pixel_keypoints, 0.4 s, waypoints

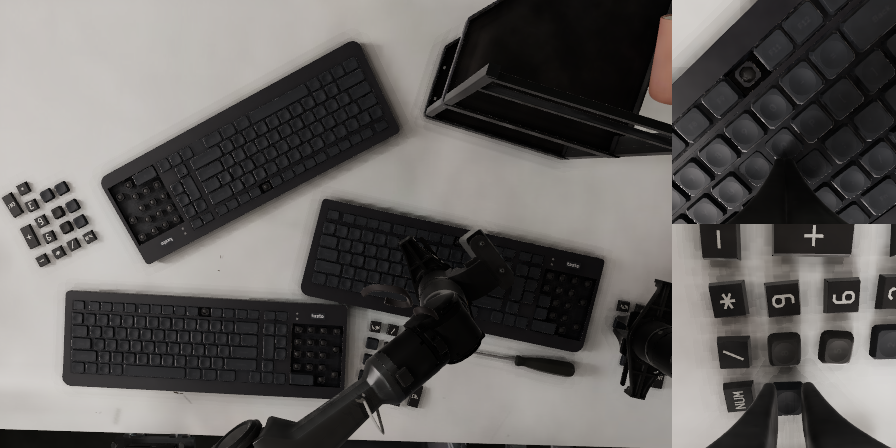R 430 153 862, 1 -8 100, -22 97 8, 15. L 151 75 856, 12 -18 98, 58 81 7, 0. Camera 872, -2 10 -99

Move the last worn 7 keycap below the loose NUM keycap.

R832689502791628501783676503 L599610535596587532588571532
